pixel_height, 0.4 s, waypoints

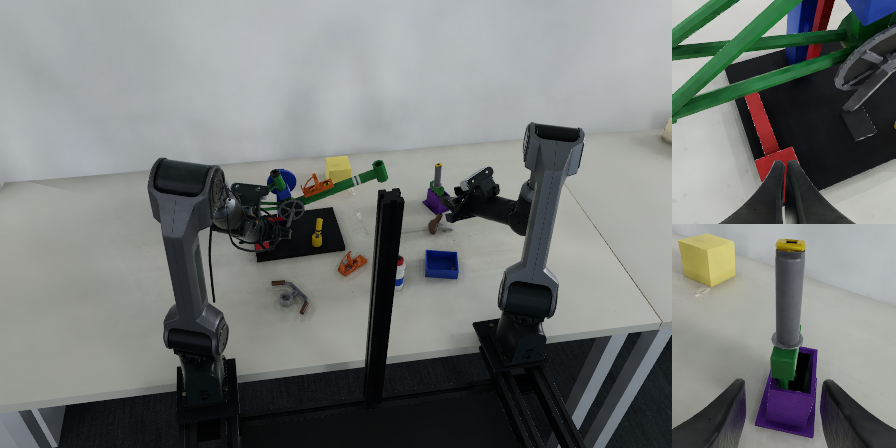R 296 930 1168, -57 35 75, 78 -8 63, 41. L -154 917 1014, 12 75 65, 98 0 -18, 0. Camera 1000, 1 66 75, 100 -2 0

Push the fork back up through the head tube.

R440191060500498499499 L260232083
